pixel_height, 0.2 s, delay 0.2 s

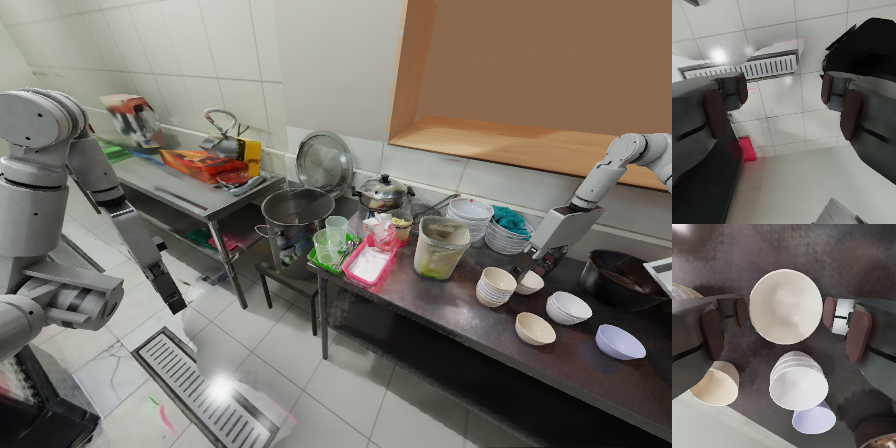R 671 609 537, 0 100 1, 97 0 22, 101. L -442 522 382, 3 100 -7, 76 -7 -65, 102. Base. Camera 673, 1 59 81, 100 -1 0

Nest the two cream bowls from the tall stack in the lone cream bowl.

R530273080 L170296151
